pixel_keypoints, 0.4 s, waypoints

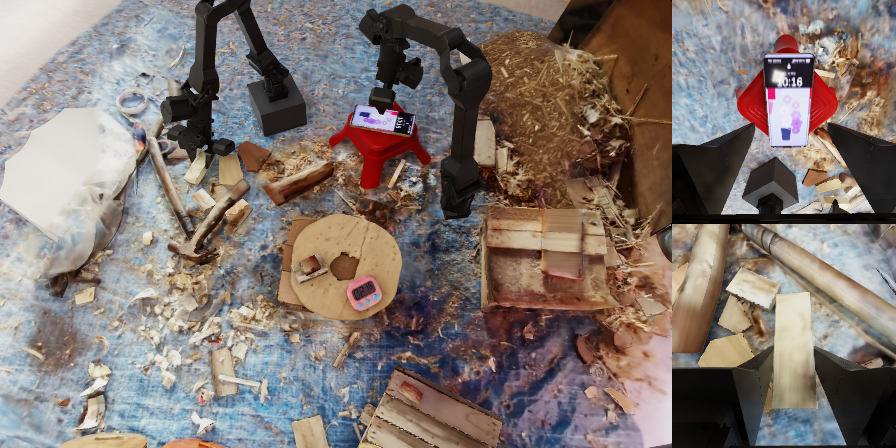R -390 -176 1383, -16 82 55, -94 -30 18, 36. L 132 -335 1286, 0 51 86, -25 83 -50, 85. Camera 1141, 0 -51 -86

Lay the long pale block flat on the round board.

R362339475366400479360397474 L553261500545337498553293502
